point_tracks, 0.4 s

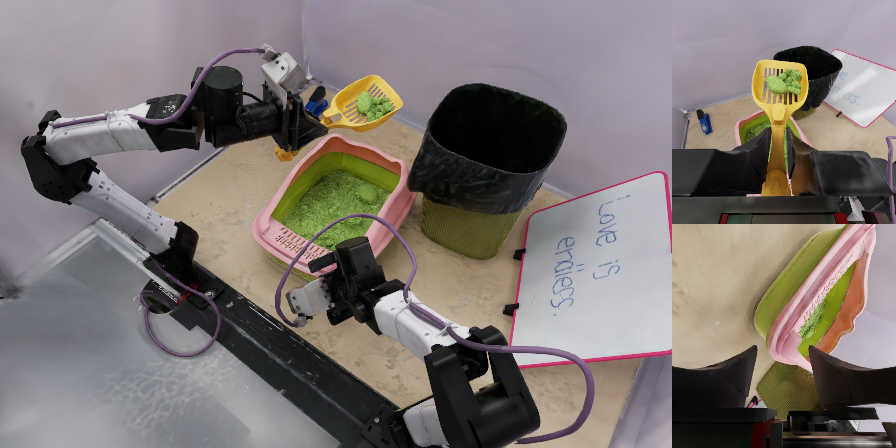R 21 97 1005, -36 -4 93, -34 -92 -17, 77. L -31 -178 870, 86 -30 42, 50 67 -55, 24. Camera 938, 0 -63 -78
0: (371.4, 280.3, 0.893)
1: (354.4, 293.2, 1.013)
2: (338.3, 249.7, 0.996)
10: (255.4, 138.7, 0.820)
11: (324.4, 130.3, 0.858)
12: (312.4, 116.4, 0.882)

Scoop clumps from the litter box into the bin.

0: (371.8, 280.6, 0.894)
1: (355.5, 293.5, 1.015)
2: (339.4, 249.6, 0.998)
10: (291.6, 118.0, 0.837)
11: (357.2, 116.3, 0.877)
12: (352.8, 109.6, 0.889)
